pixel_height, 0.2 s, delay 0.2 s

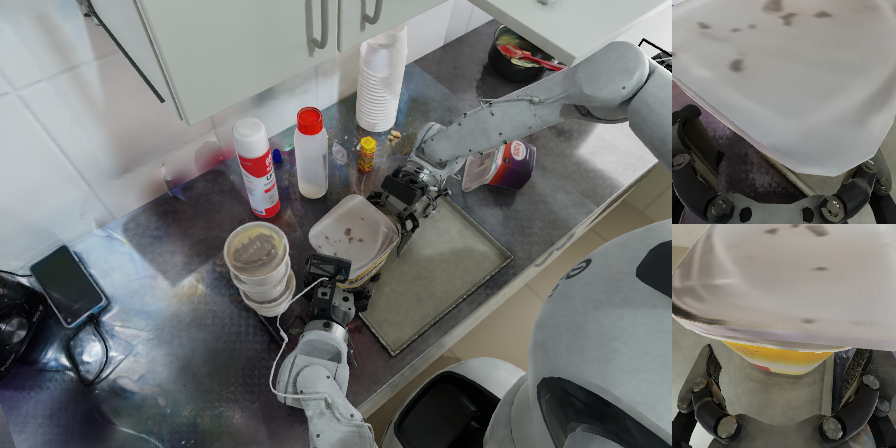R 78 773 435, -61 30 -73, -77 0 64, 119. L 23 775 374, 21 26 94, 98 0 -21, 120. Camera 820, 1 85 52, 100 -1 0

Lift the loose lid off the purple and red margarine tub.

R386195089500493510501 L348282059500476500501
